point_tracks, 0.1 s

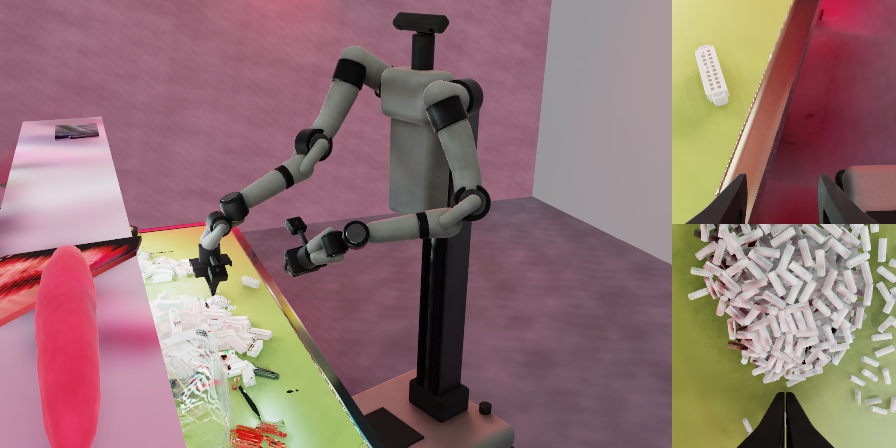R -328 180 1879, 1 94 35, -93 14 -35, 1. L -116 114 1854, -47 31 82, 82 -20 54, 32. Base. Camera 825, 0 -94 -34
0: (209.5, 250.0, 1.837)
1: (216.5, 291.0, 1.883)
2: (208.9, 292.3, 1.876)
10: (312.3, 254.6, 1.755)
11: (300.4, 265.0, 1.869)
12: (283.4, 269.5, 1.840)
base: (0.000, 0.000, 0.000)

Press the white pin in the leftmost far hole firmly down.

0: (209.9, 250.0, 1.837)
1: (216.6, 291.1, 1.883)
2: (209.2, 292.4, 1.875)
10: (312.6, 254.9, 1.755)
11: (300.8, 265.3, 1.868)
12: (283.7, 270.0, 1.839)
